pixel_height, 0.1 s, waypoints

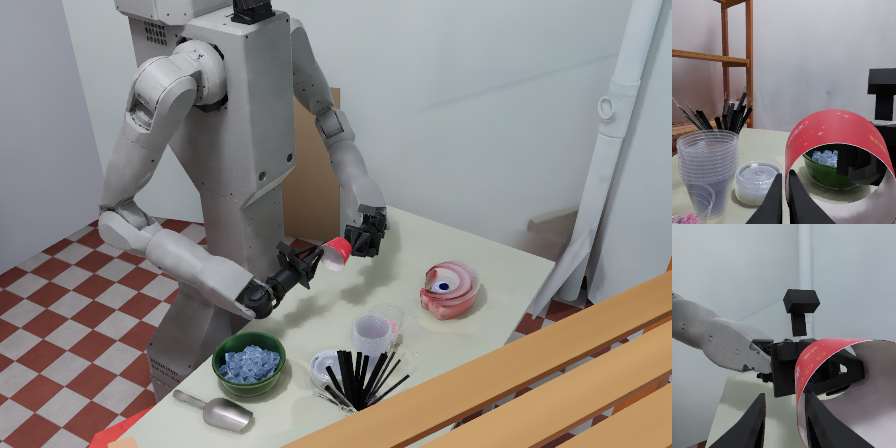R -50 994 1325, 68 -26 69, 72 4 -69, 25. L 43 995 1327, -34 -24 -91, -93 -5 36, 4. Camera 1175, 0 56 83, 100 0 0

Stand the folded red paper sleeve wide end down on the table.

R316252181501501500501 L351252178501502500499
